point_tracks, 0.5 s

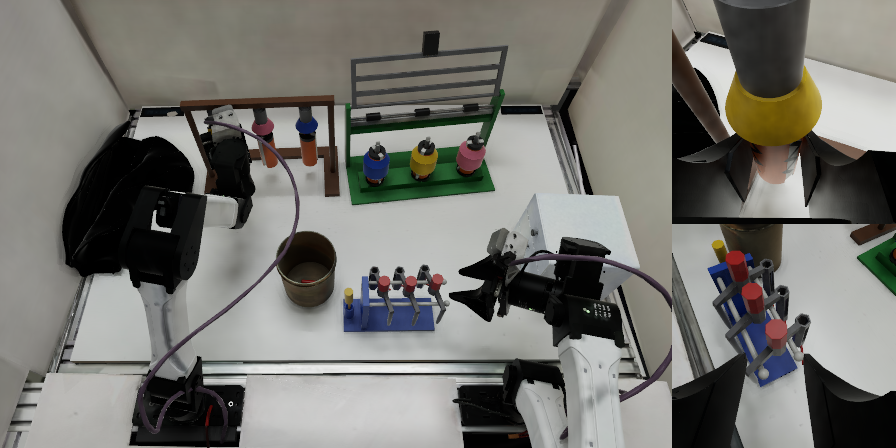R 216 102 830, -85 -22 48, 45 -77 44, 46. L -258 -189 1089, -36 -75 56, 93 -31 19, 37. Camera 954, -2 -52 -85
0: (532.7, 303.5, 0.772)
1: (453.9, 299.0, 0.815)
2: (466.8, 267.3, 0.845)
10: (236.1, 177.8, 1.022)
11: (235.4, 137.8, 1.094)
12: (210.8, 144.8, 1.083)

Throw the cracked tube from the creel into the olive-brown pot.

0: (532.7, 303.5, 0.772)
1: (454.0, 298.8, 0.815)
2: (466.6, 267.5, 0.844)
10: (234.4, 173.1, 1.007)
11: (225.1, 134.6, 1.074)
12: (216.5, 137.3, 1.071)
